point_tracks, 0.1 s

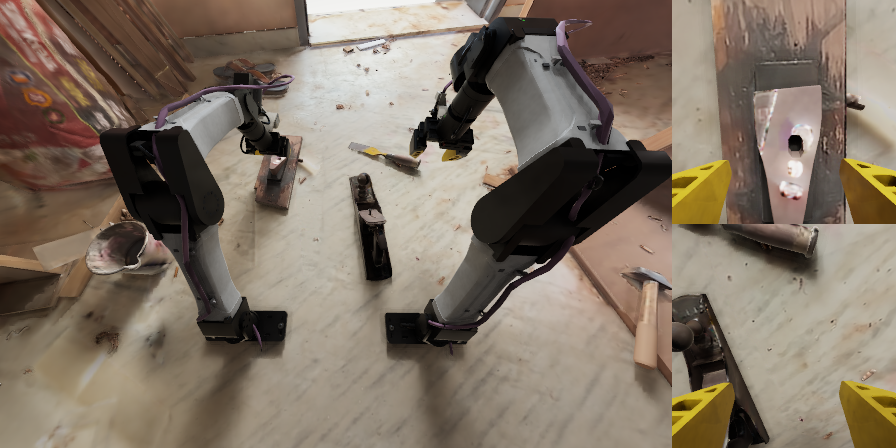R 251 -182 498, 0 30 95, 99 13 -4, 69. L -211 -238 631, 4 5 100, 99 9 -4, 71. Camera 570, 0 -39 -92
0: (459.1, 117.2, 0.383)
1: (413.8, 153.5, 0.499)
2: (447.9, 157.3, 0.496)
10: (256.9, 134.0, 0.511)
11: (286.6, 154.0, 0.629)
12: (260.0, 151.9, 0.633)

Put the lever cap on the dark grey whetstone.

0: (459.1, 117.3, 0.383)
1: (413.7, 153.5, 0.499)
2: (448.0, 157.3, 0.496)
10: (249.2, 119.6, 0.467)
11: (282.8, 144.9, 0.584)
12: (253.8, 143.0, 0.588)
